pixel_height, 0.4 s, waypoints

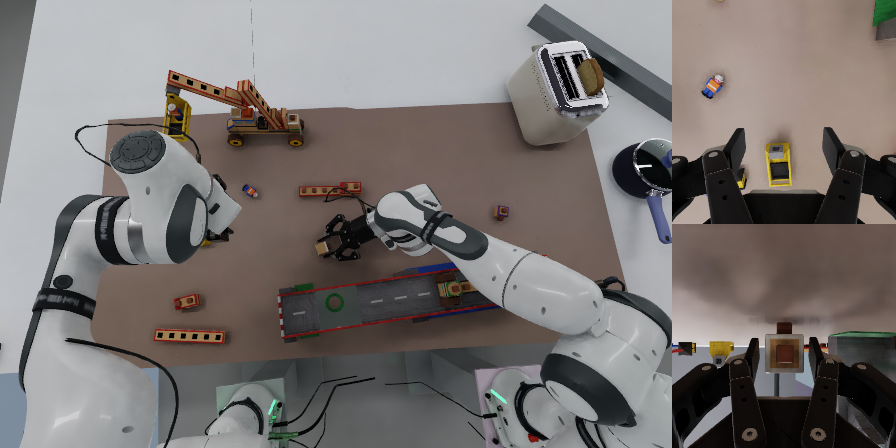R -26 907 140, -81 50 -31, 36 0 -93, 47. L -248 707 180, 0 100 0, 12 0 -99, 68. Camera 934, 1 97 23, 100 -1 0

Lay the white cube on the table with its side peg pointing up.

R324248027500501500453 L228218226500500500501
